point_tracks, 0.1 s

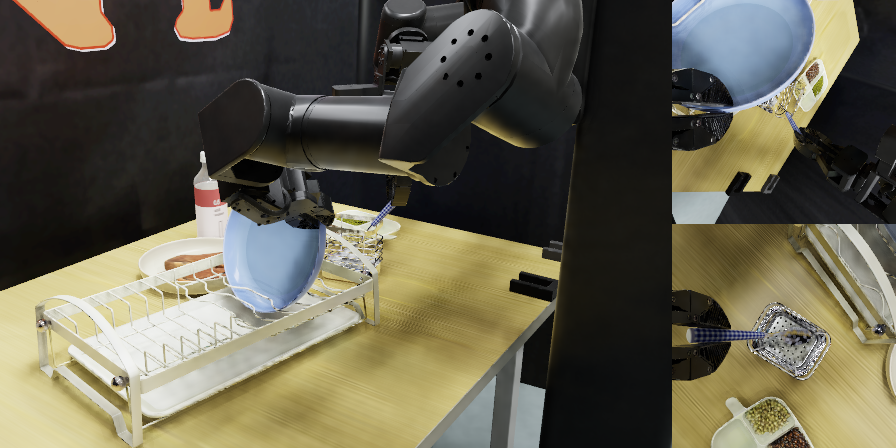R 109 -47 1248, -6 95 32, -19 -32 93, 14. L -24 -10 1012, 36 23 91, 91 -31 -28, 7. Camera 522, 0 -94 -34
0: (402.9, 131.1, 1.210)
1: (399.5, 200.4, 1.232)
2: (394.4, 194.9, 1.264)
10: (284.4, 195.0, 0.903)
11: (327.9, 214.4, 1.008)
12: (311.3, 220.0, 1.015)

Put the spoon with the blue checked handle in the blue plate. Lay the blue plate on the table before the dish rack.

0: (407.9, 119.5, 1.205)
1: (402.9, 188.1, 1.234)
2: (399.8, 185.0, 1.253)
10: (272.1, 202.8, 0.890)
11: (317.8, 212.5, 0.997)
12: (305.7, 217.5, 1.003)
